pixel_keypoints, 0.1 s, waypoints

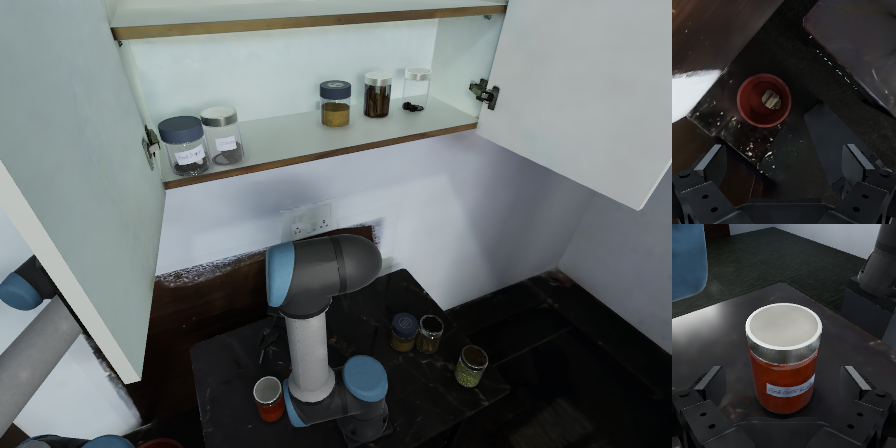R -179 420 1059, -18 89 -41, -98 -12 16, 85. L -607 251 952, 0 80 60, 92 23 -30, 85. Camera 1099, 0 -79 -61

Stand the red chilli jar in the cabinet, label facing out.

R443655499456719502419715493 L258593500
